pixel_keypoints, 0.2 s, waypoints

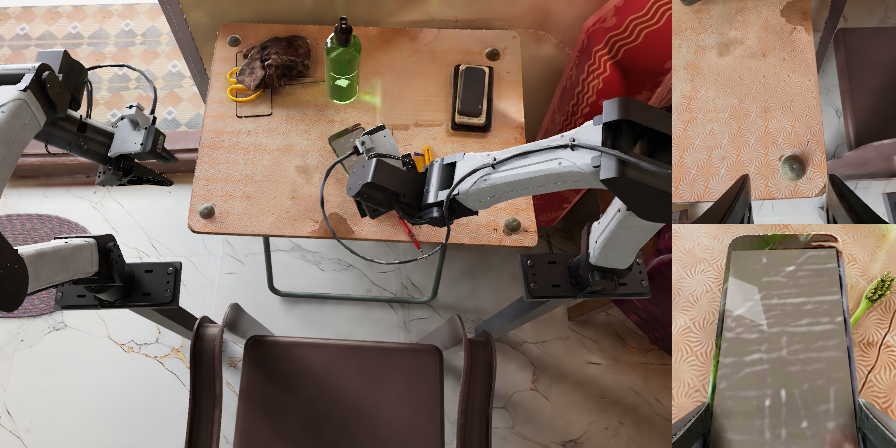R 65 -81 918, -29 -30 91, 88 -45 13, 70. L -265 -85 818, 71 29 64, -8 93 -35, 37. Camera 886, -2 -34 -94

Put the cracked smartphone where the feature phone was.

R527478475486454479529431474 L255373500328441501335397499
